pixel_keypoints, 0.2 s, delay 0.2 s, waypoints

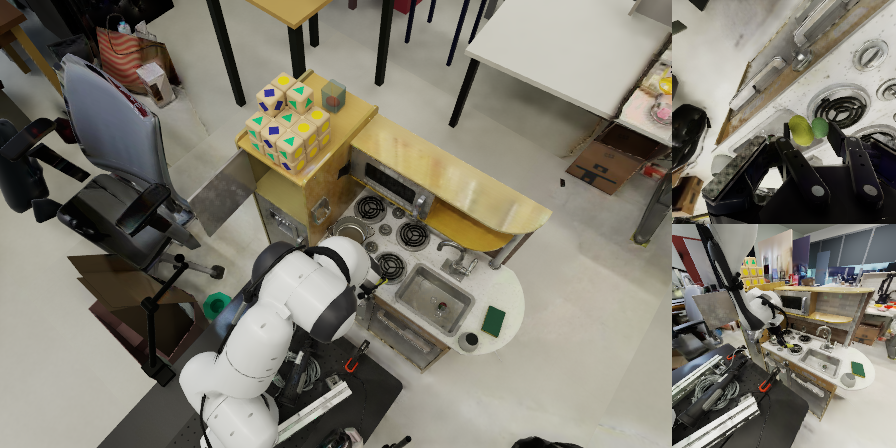R 123 192 1453, 40 37 84, -15 -88 46, 44. Camera 1515, 0 -46 -89

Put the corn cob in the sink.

R565583542572600549570590535
